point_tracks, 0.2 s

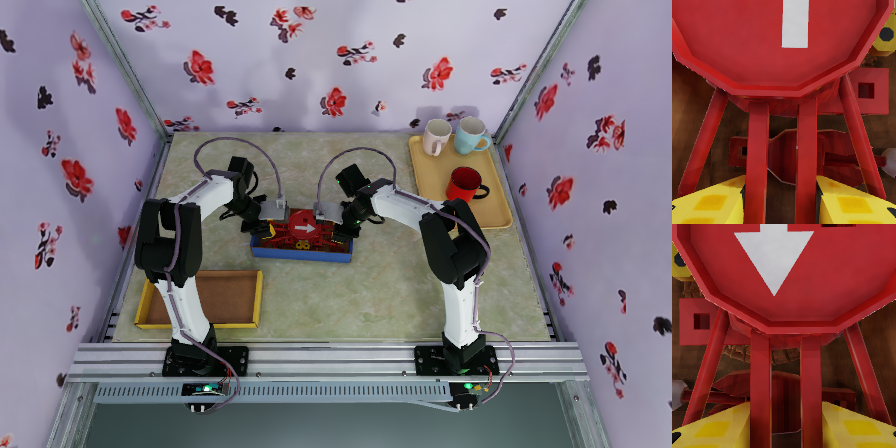R 0 20 1044, -45 40 80, 6 -88 47, 29. L -181 8 1047, 45 43 78, -5 89 -46, 29. Camera 949, 1 -51 -86
0: (357.1, 213.1, 0.948)
1: (335.6, 238.7, 1.033)
2: (336.6, 223.4, 1.056)
10: (244.8, 207.0, 0.953)
11: (271.1, 234.5, 1.036)
12: (273.2, 219.0, 1.058)

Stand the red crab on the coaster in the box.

0: (356.0, 214.5, 0.945)
1: (335.5, 240.3, 1.030)
2: (336.5, 228.5, 1.049)
10: (242.3, 209.2, 0.952)
11: (266.6, 237.6, 1.034)
12: (268.8, 225.9, 1.054)
